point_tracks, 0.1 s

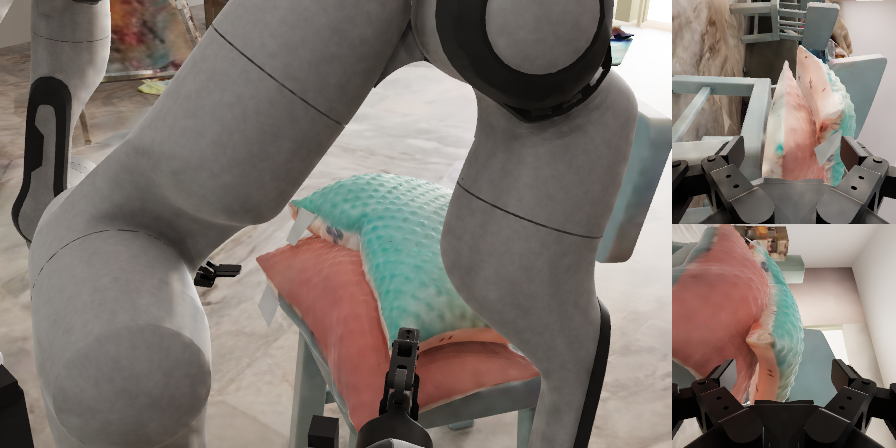R 76 154 976, 17 -55 82, 1 -83 -56, 85. L -160 32 1425, 99 2 -12, -3 -90 -44, 85. Camera 683, 0 -89 -45
0: (393.8, 450.4, 0.878)
1: (404.5, 401.9, 1.005)
2: (409.3, 329.6, 0.947)
10: (160.9, 242.3, 1.440)
11: (231.8, 214.3, 1.402)
12: (237.4, 273.2, 1.449)

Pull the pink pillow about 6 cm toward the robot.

0: (393.4, 455.3, 0.872)
1: (403.6, 406.5, 1.000)
2: (408.4, 333.6, 0.942)
10: (160.8, 242.2, 1.440)
11: (231.7, 214.4, 1.402)
12: (237.2, 273.1, 1.449)
